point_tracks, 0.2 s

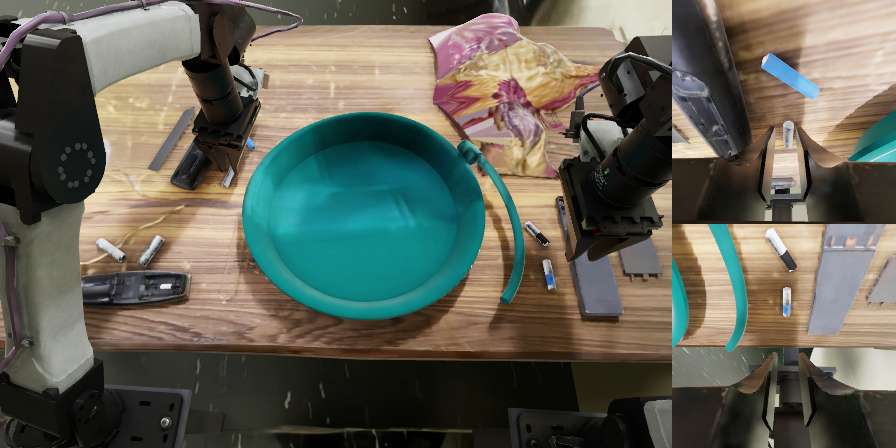R 310 31 531, 2 44 90, 100 1 -3, 22. L -176 -100 702, 2 43 90, 96 24 -14, 22. Camera 599, -2 -43 -90
0: (641.9, 202.9, 0.423)
1: (564.7, 248.8, 0.531)
2: (598.7, 249.0, 0.530)
10: (208.9, 115.8, 0.594)
11: (241.9, 166.5, 0.699)
12: (218.4, 161.0, 0.705)

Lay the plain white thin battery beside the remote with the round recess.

0: (641.9, 202.8, 0.423)
1: (564.7, 248.7, 0.531)
2: (598.7, 248.9, 0.530)
10: (199.4, 94.7, 0.554)
11: (235.1, 152.9, 0.659)
12: (210.0, 147.0, 0.665)
